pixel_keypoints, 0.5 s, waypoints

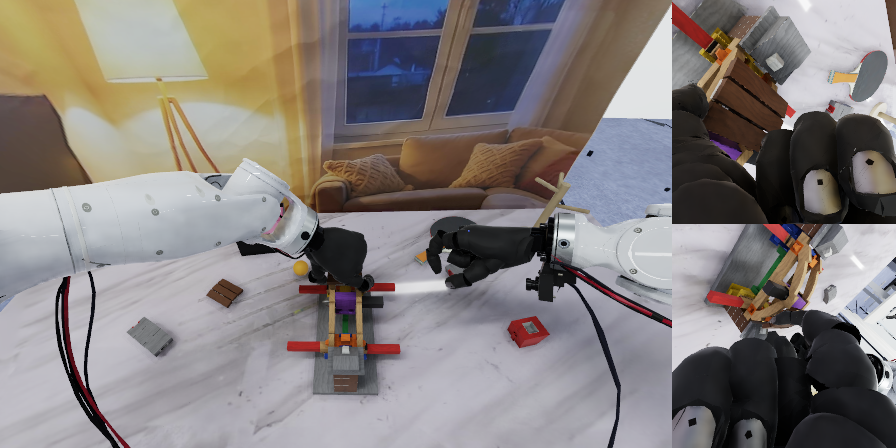R 172 82 465, -65 73 19, 26 45 -85, 20, tips -53 -115 189, -42 -143 198, -50 -116 104, -25 -109 113, -14 -106 107. L 17 89 568, 4 51 86, 100 0 -4, 65, tips -41 97 214, -24 172 218, -23 116 122, -2 109 119, 11 106 112. Camera 619, -2 -72 -69

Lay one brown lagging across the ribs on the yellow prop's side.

R663494501599564505615588496t501500500i500501500m500500500l500500500 L510530495522569501499569497t500500500i500500500l500500500
